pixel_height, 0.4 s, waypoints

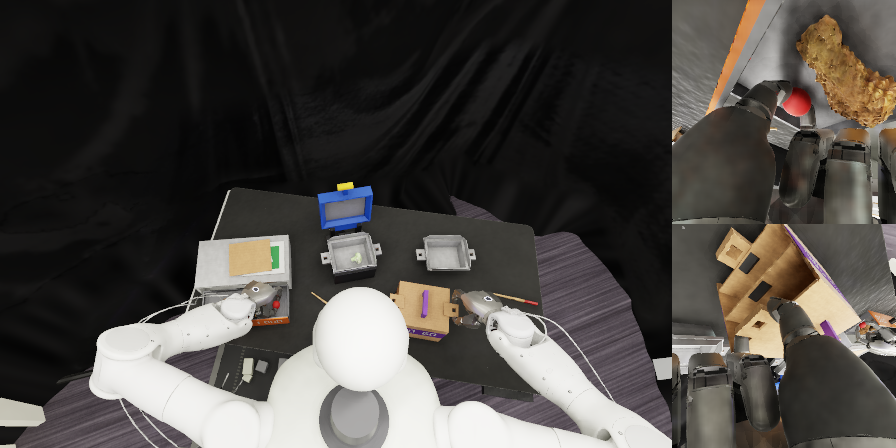R 361 1102 306, -27 96 5, -17 0 -99, 38, tips -44 -75 204, -42 -125 202, -23 -72 106, -6 -78 95, 15 -80 89. L -202 1218 359, 17 98 -2, 14 0 99, 19, tips -42 85 197, -42 115 198, -18 76 104, 0 81 93, 21 83 87. Camera 1243, 0 88 48, 100 0 0

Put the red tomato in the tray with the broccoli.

R456311141500500500462i500500500 L277292131500500500481
